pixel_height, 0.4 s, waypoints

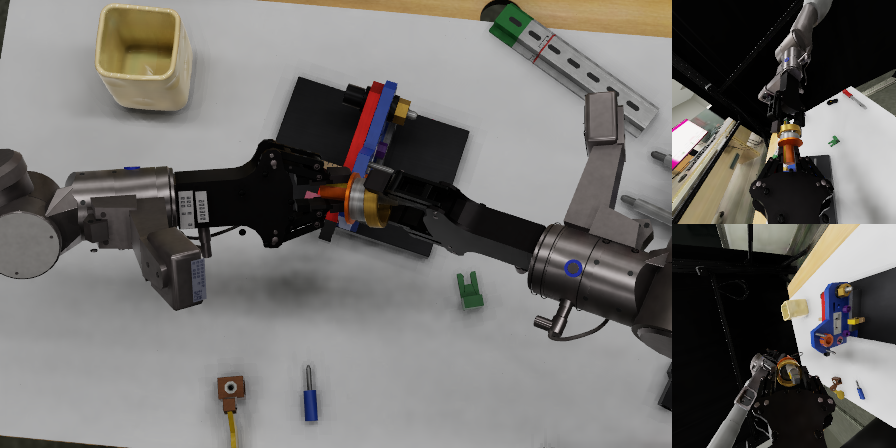R 44 851 198, -85 36 38, 27 93 -25, 46. L 2 866 210, 98 15 11, -1 60 -80, 18. Camera 1087, 0 98 20, 100 0 0

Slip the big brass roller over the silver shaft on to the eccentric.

R387200237500500500454 L338190221500500500482
